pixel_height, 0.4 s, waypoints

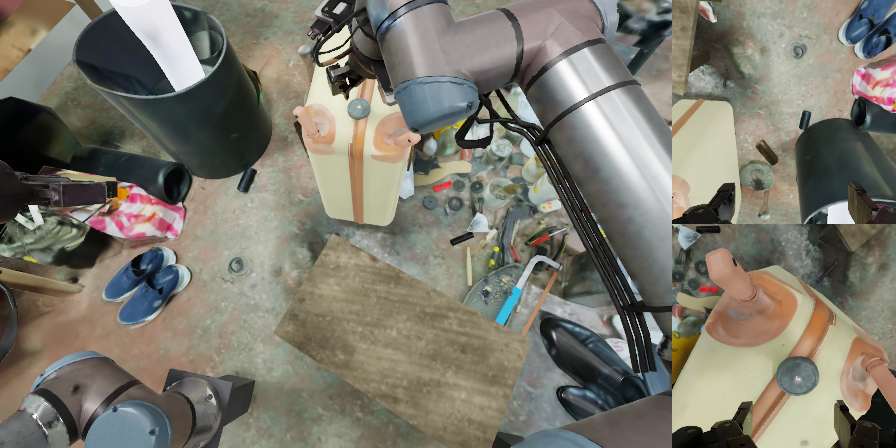R 10 481 439, -13 93 35, -94 0 -34, 68. L -401 399 212, 8 88 48, -99 0 16, 87. Camera 1129, -8 94 33, 100 8 0

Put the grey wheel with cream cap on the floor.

R359106589
